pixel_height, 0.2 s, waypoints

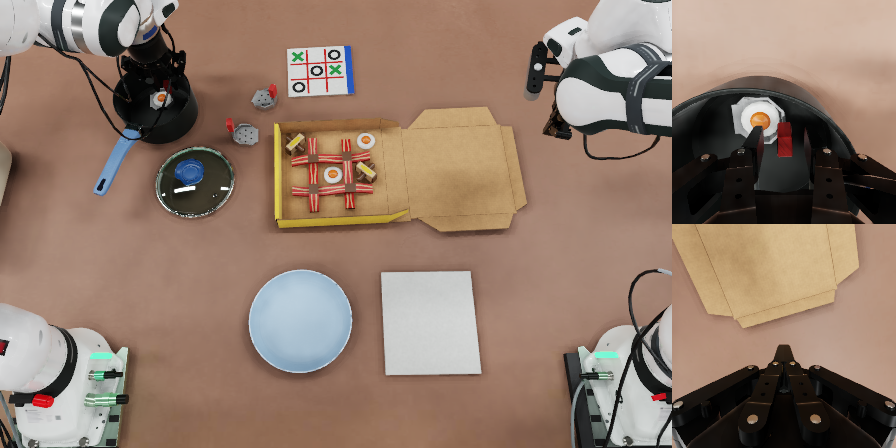R 391 855 521, 1 100 2, 24 -2 97, 0. L -392 967 713, 0 100 0, 100 0 10, 36. Camera 1032, -1 93 36, 100 1 0

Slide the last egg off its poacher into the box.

R551129176500500500499 L166084067500501501464
